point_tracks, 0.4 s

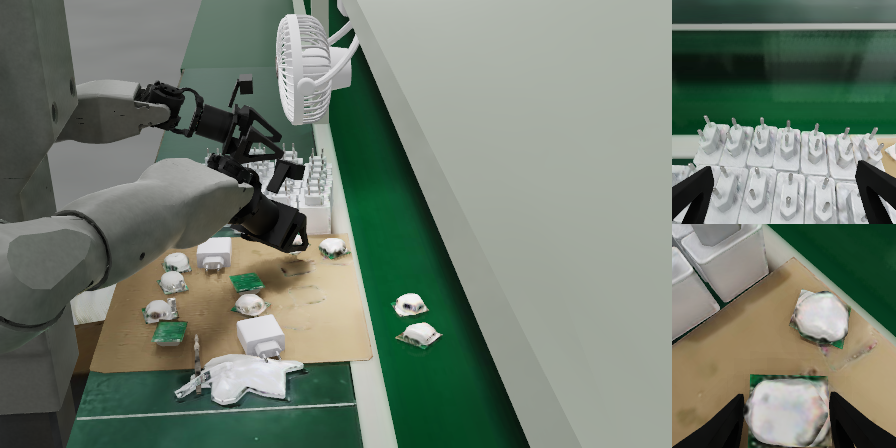R -75 27 1367, 42 40 81, 79 27 -55, 51. L -109 -144 1517, 92 30 23, 8 44 -89, 89. Camera 678, 0 -90 -44
0: (253.2, 210.2, 1.269)
1: (273.7, 234.7, 1.386)
2: (307.0, 247.1, 1.347)
10: (212.3, 123.2, 1.489)
11: (276.3, 155.9, 1.469)
12: (275.1, 134.5, 1.566)

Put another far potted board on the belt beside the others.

0: (251.2, 208.7, 1.265)
1: (273.9, 232.3, 1.381)
2: (304.5, 243.4, 1.345)
